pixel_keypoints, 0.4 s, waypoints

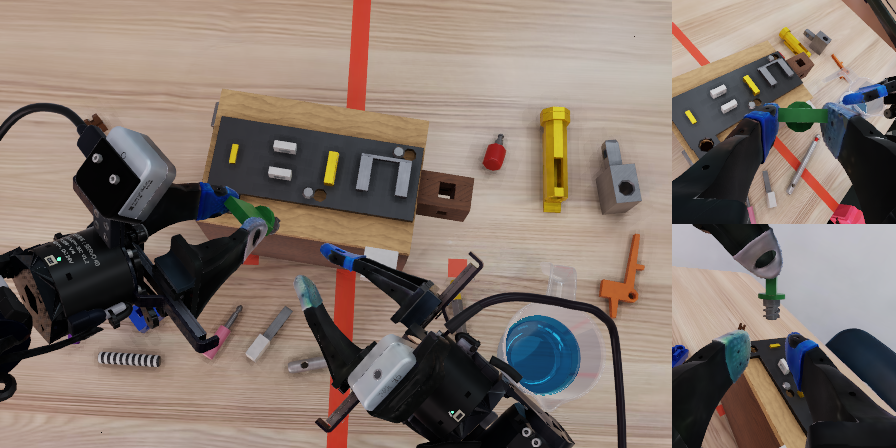R -16 32 586, -72 -67 17, 65 -74 -17, 24. L -65 -6 567, 76 -33 55, 61 63 -47, 28. Camera 819, 0 -24 -97

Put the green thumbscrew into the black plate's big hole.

R670746473547587532597528541 L260496580393458626378430595
